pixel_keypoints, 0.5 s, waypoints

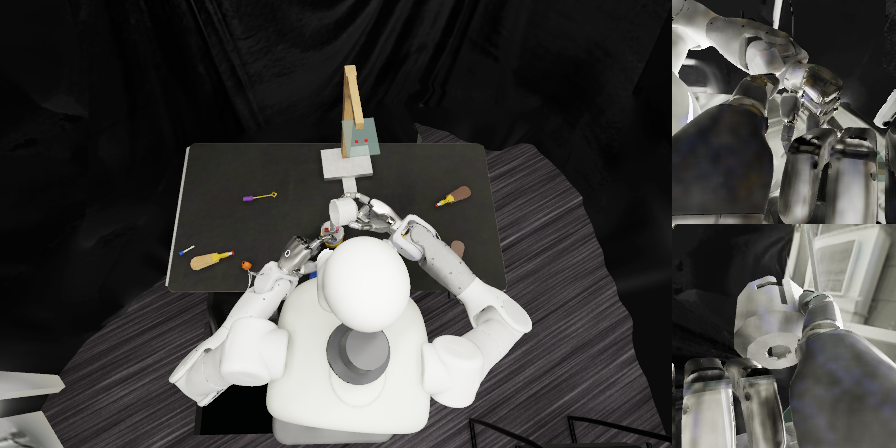R 30 -25 1012, -92 15 -36, 34 78 -53, 71, tips -51 -61 203, -49 -146 202, -17 -80 100, 3 -81 93, 21 -87 83. L -7 75 1106, 96 -15 24, -7 -94 -33, 46, tips -39 76 200, -38 132 201, -13 80 100, 8 81 93, 26 87 83. Camera 1275, 1 -35 -94

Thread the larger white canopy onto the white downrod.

R547478502508472480514492501 L459547500497520499498553502t500500500i500499500
